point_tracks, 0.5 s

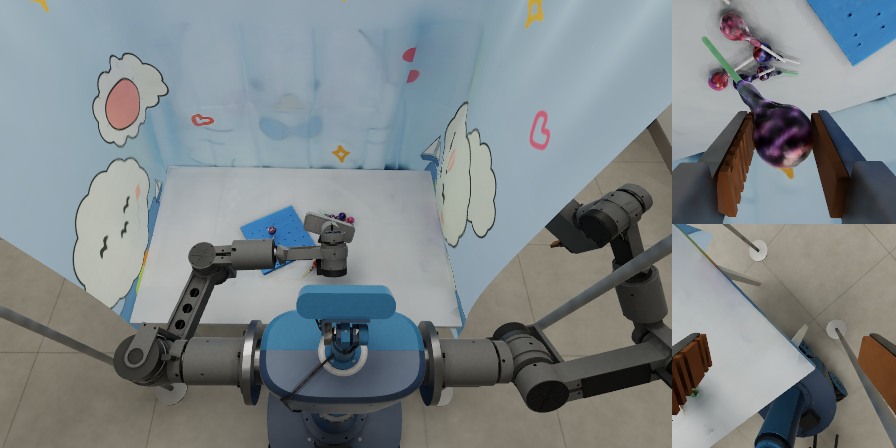R 504 22 979, -3 22 98, 70 70 -14, 68. L -29 -4 1230, -8 -12 99, -95 -29 -11, 25. Camera 1229, 2 -50 -86
0: (572.7, 222.0, 0.862)
1: (529.2, 220.5, 0.985)
2: (557.2, 245.8, 0.973)
10: (328.8, 227.4, 1.111)
11: (319.3, 220.4, 1.228)
12: (333.4, 224.7, 1.233)

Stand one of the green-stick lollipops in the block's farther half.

10: (319.5, 226.2, 1.159)
11: (308.1, 215.7, 1.269)
12: (316.9, 218.8, 1.277)
